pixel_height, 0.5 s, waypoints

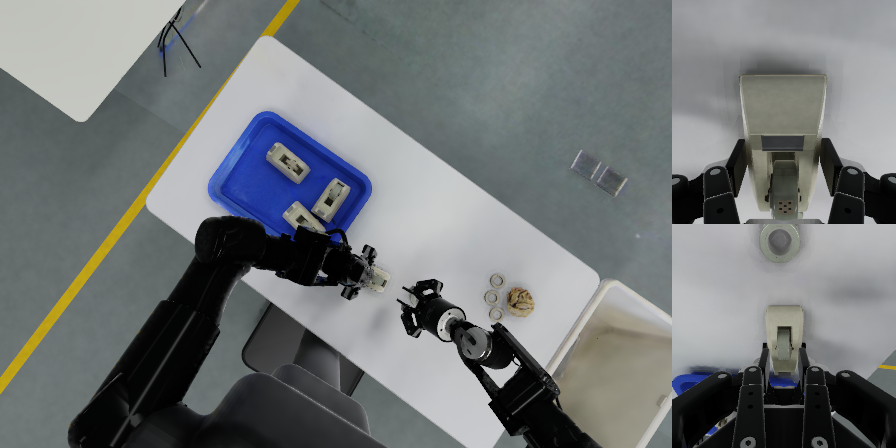R 166 875 -143, -38 91 19, -45 0 -89, 29. L 81 973 -100, 31 94 -16, 44 0 90, 59. Camera 1003, 0 100 3, 100 0 0

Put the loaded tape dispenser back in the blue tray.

R405296128500500500501 L366275030500500500460
